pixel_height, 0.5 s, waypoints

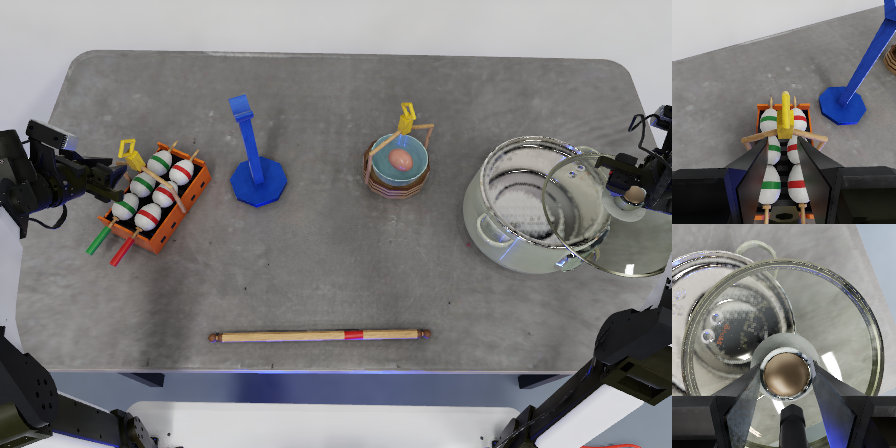R 473 627 368, 12 96 24, 90 0 -43, 44. L -361 665 441, 34 62 71, 90 0 -43, 27. Camera 852, 2 89 45, 100 -2 0

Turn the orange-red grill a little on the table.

R593172233504482499456 L113166190500500500501
